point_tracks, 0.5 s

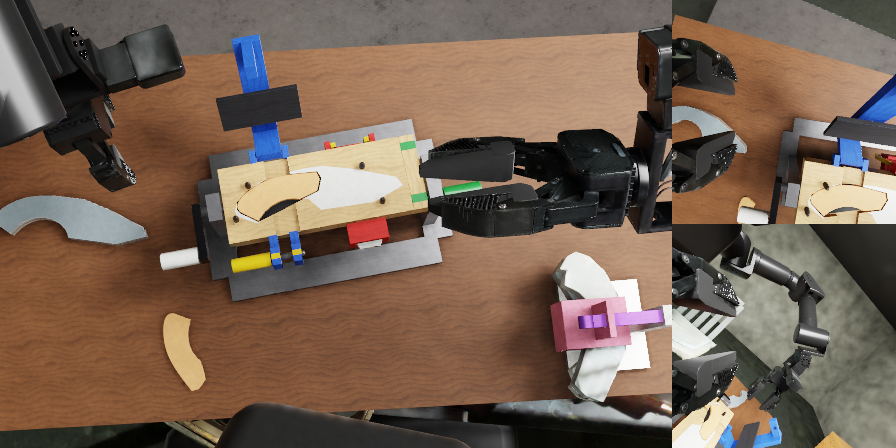R 83 -32 709, -100 6 -2, -5 -55 84, 48. L -255 -91 961, 7 19 98, 33 92 -20, 50. Camera 1266, 0 -20 -98
0: (572.3, 179.0, 0.711)
1: (439.0, 208.2, 0.681)
2: (427.5, 167.7, 0.738)
10: (77.2, 112.2, 0.843)
11: (124.3, 173.0, 0.953)
12: (107.8, 118.9, 0.968)

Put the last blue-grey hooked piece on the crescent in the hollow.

0: (572.4, 179.3, 0.711)
1: (439.1, 208.5, 0.681)
2: (427.5, 167.4, 0.738)
10: (-0.9, 159.6, 0.888)
11: (38.1, 213.3, 1.000)
12: (40.5, 157.3, 1.013)
